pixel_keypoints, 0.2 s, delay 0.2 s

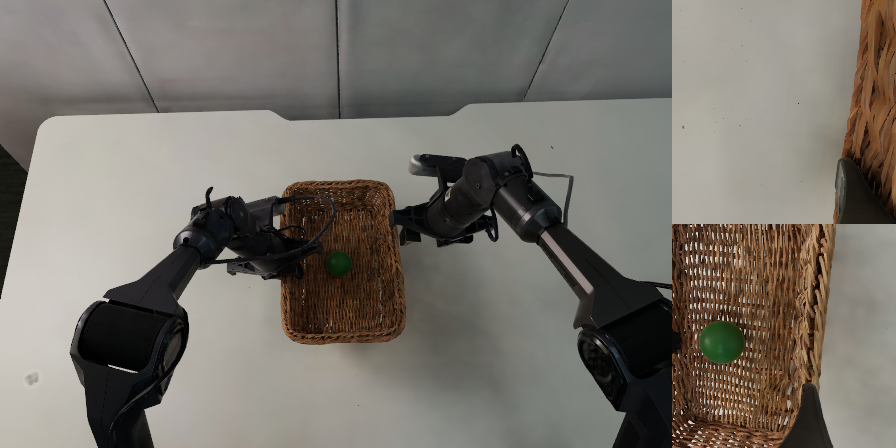R 139 22 943, -28 37 89, 96 6 27, 57. L -73 82 1009, 38 40 83, 92 -22 -32, 11. Camera 1036, -1 -42 -91

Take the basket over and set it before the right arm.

R612478503558523502600527500 L430524493470559497459563494
